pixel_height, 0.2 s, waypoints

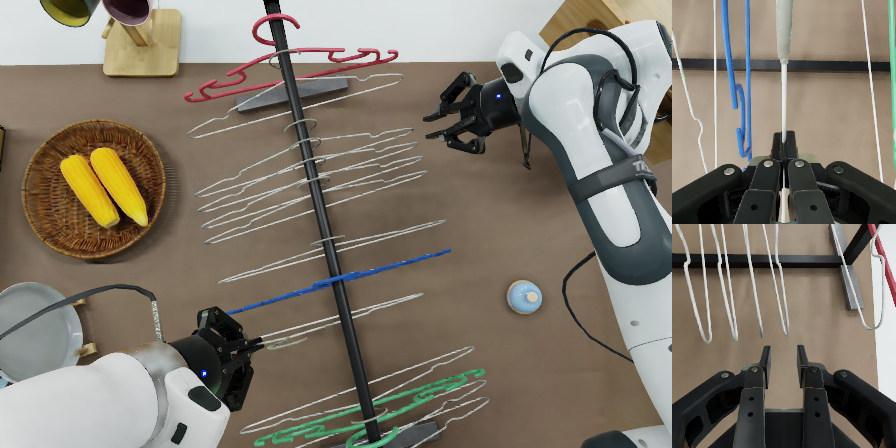R 168 723 292, -64 77 2, -12 -13 98, 28. L -117 610 -70, 37 92 13, 26 3 -97, 3. Camera 874, 0 99 16, 100 0 0

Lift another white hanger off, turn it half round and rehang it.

R424125153501501504499 L283336254498499498497
